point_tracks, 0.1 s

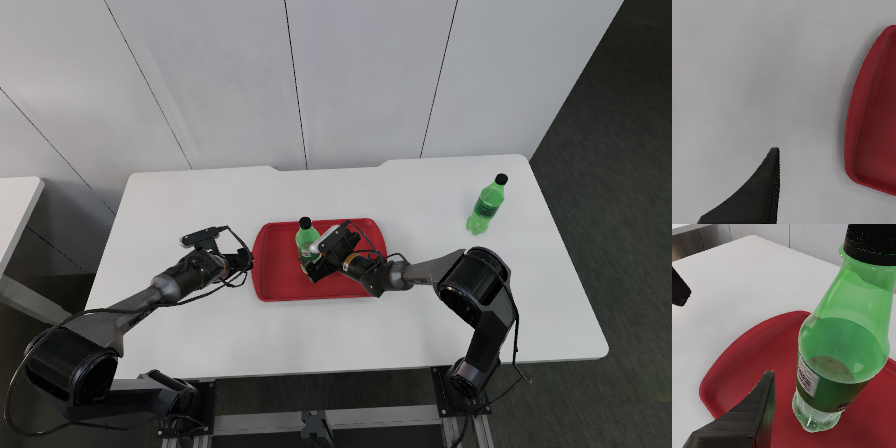R -47 61 955, -63 -23 74, 68 -62 38, 99. L -277 111 923, -12 13 98, 93 -34 15, 98. Camera 987, -2 -55 -84
0: (348.1, 262.4, 0.866)
1: (300.9, 263.3, 0.933)
2: (333.4, 233.3, 0.978)
10: (213.7, 268.3, 0.805)
11: (246.8, 260.5, 0.932)
12: (200.3, 277.6, 0.914)

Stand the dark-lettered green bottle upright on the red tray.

0: (361.3, 265.5, 0.850)
1: (313.2, 264.1, 0.920)
2: (347.2, 234.8, 0.962)
10: (213.8, 268.3, 0.805)
11: (247.0, 260.5, 0.932)
12: (200.2, 277.6, 0.914)
